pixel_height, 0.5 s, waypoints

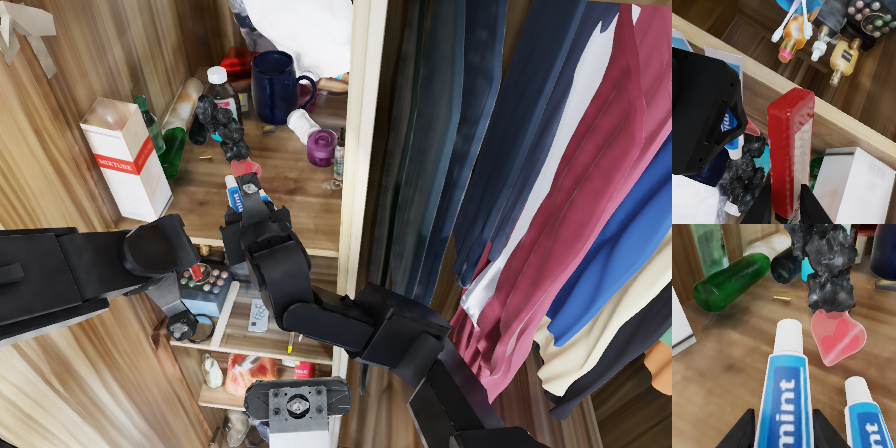R -136 551 515, -45 26 85, 89 3 46, 28. L -194 502 402, 12 67 73, -89 40 -22, 14. Camera 983, 2 75 66, 100 -3 0

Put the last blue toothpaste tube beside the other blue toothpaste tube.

R241209426499502497490 L181245481500500500486
